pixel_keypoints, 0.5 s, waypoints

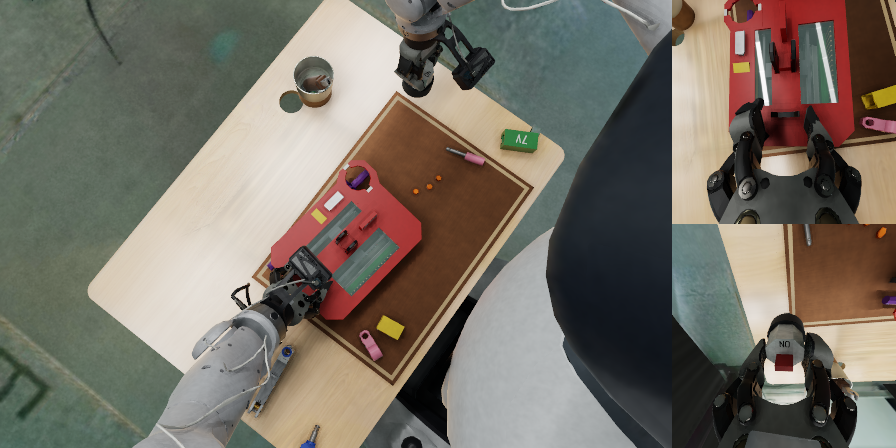R 157 -280 1053, 15 29 94, -66 74 -13, 50. L -38 90 1026, 47 -46 75, 71 71 -1, 50. Camera 1109, 0 -17 -98

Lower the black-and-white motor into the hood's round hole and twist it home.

R582223483585280481572291487 L445629503493591503467555503
